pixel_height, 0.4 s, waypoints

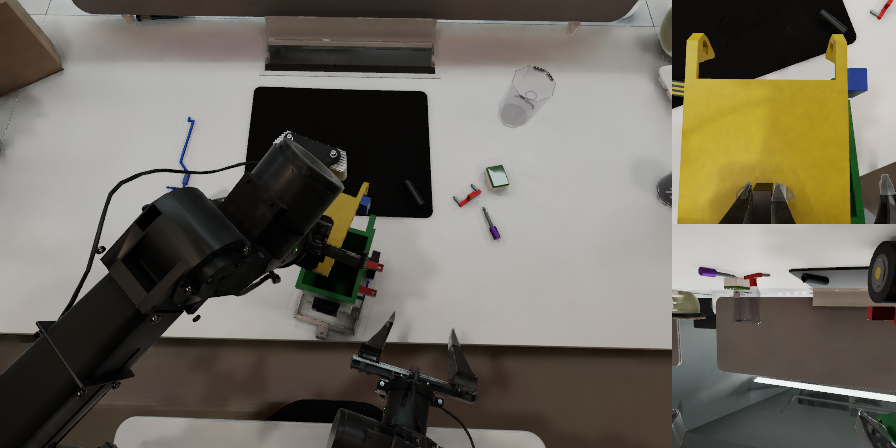R 127 643 80, 27 27 92, -96 1 28, 86. L -36 487 179, 21 88 42, 92 -4 -39, 9. Camera 756, 0 94 35, 100 0 0

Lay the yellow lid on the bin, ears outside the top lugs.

R421328114500500500501 L333258239505487502491
